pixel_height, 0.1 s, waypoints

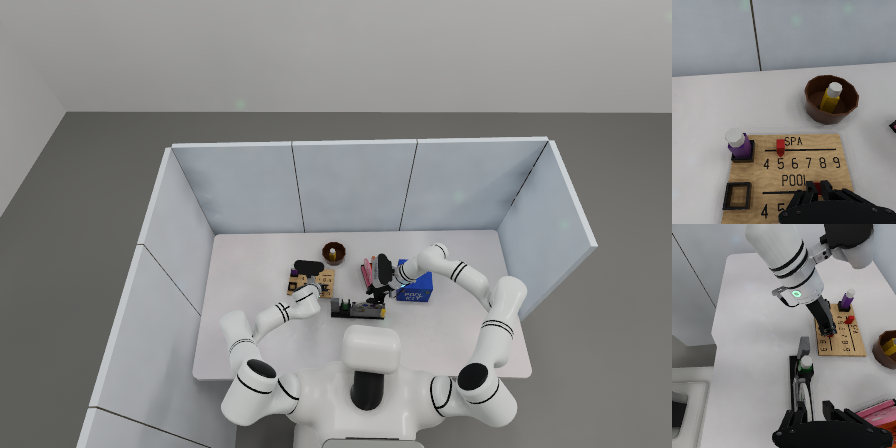R 92 1227 551, -50 87 2, 5 0 100, 25. L -92 1338 648, 5 84 54, 100 0 -9, 12. Camera 1381, -1 82 57, 100 2 0

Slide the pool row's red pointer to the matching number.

R370296155500501501502 L317285043500500500525
